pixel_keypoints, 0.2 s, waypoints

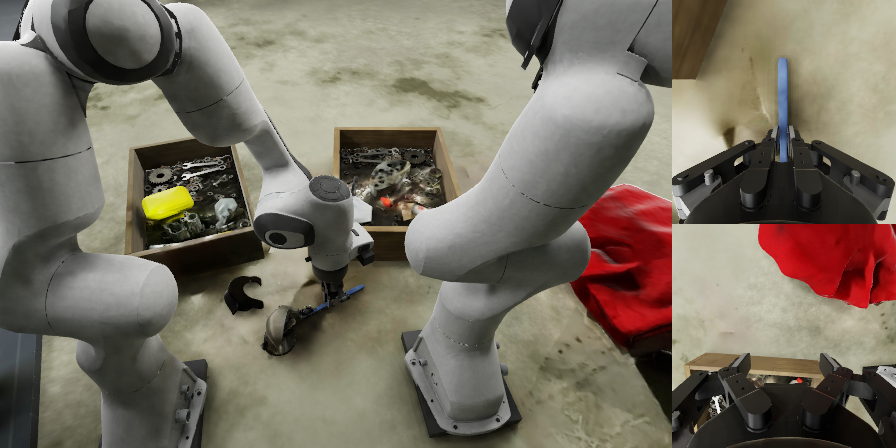R 464 -234 901, 0 70 71, 6 71 -70, 85. L -13 169 917, -1 70 71, 51 62 -60, 11. Camera 794, 0 -71 -71

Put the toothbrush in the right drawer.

R727266500 L494556491497611495492602488
